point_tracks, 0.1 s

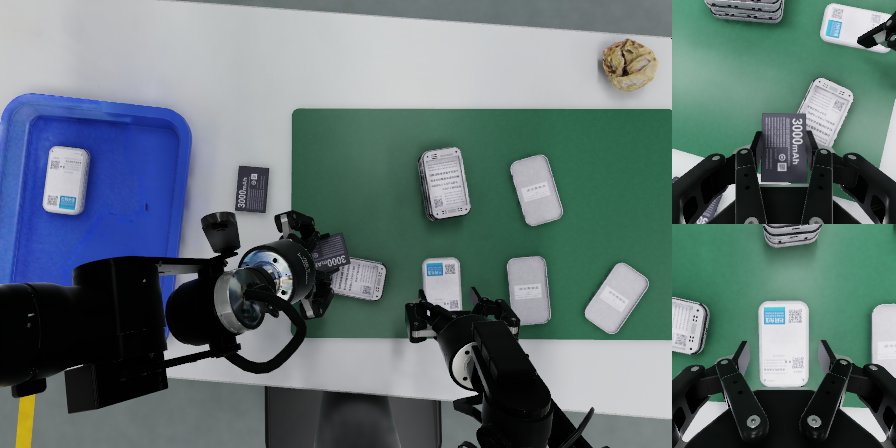R 165 105 659, 0 -33 94, 100 -4 -1, 74. L -14 43 634, 38 -10 92, 26 96 0, 47. Camera 695, -1 -1 -100
0: (470.0, 341.7, 0.546)
1: (415.5, 295.9, 0.660)
2: (478.3, 293.5, 0.658)
10: (286.0, 271.1, 0.523)
11: (332.4, 276.6, 0.634)
12: (320.0, 231.5, 0.633)

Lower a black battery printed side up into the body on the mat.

0: (470.1, 341.7, 0.546)
1: (415.2, 295.9, 0.660)
2: (478.5, 293.4, 0.659)
10: (308.3, 280.0, 0.523)
11: (344.4, 291.6, 0.634)
12: (344.8, 249.6, 0.634)
